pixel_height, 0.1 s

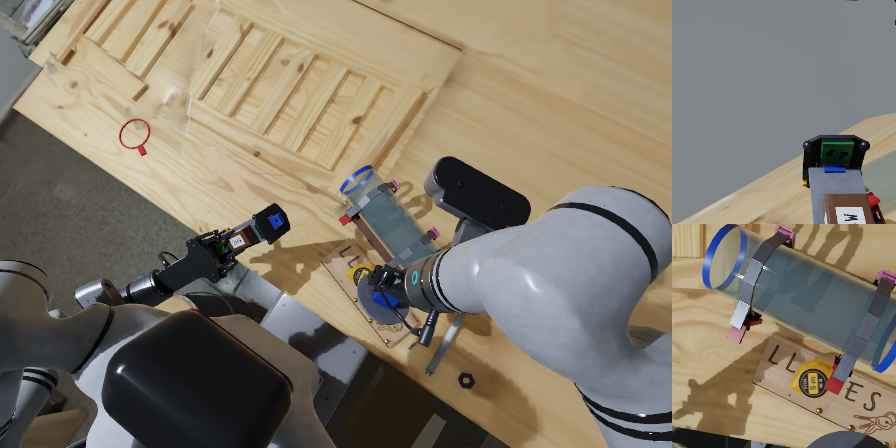R 26 499 4, -25 97 -4, 87 21 -44, 32. L -243 576 86, 87 4 50, 45 39 -80, 30. Camera 763, -10 97 20, 99 10 0

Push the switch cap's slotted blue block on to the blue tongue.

R377287282502505503468 L231244187500500500470
